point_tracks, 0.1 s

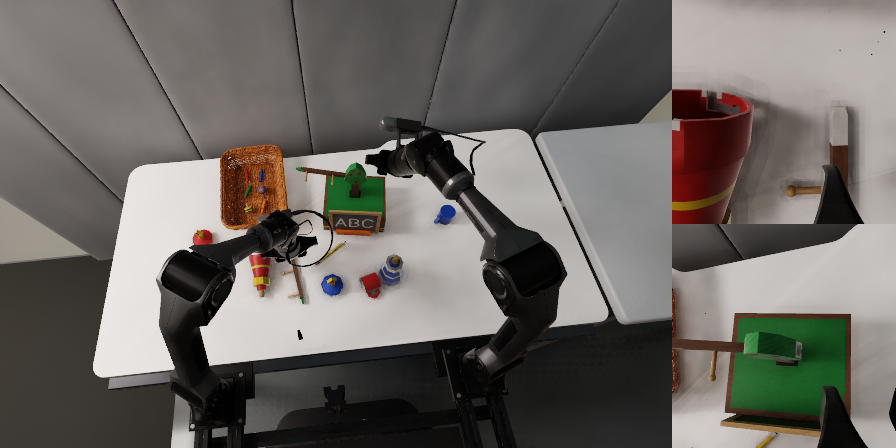R 125 -137 881, -16 -6 98, 98 10 17, 31. L -120 80 1001, -2 31 95, 97 -24 10, 30. Camera 982, -1 -47 -88
0: (406.4, 160.5, 0.762)
1: (378.4, 164.6, 0.876)
2: (399.0, 167.4, 0.885)
10: (287.0, 241.9, 0.887)
11: (300.7, 251.5, 1.003)
12: (282.6, 256.1, 0.999)

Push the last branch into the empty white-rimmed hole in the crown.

0: (406.4, 160.6, 0.762)
1: (378.3, 164.6, 0.876)
2: (399.2, 167.4, 0.885)
10: (287.5, 242.8, 0.889)
11: (300.9, 252.9, 1.005)
12: (282.8, 257.6, 0.999)
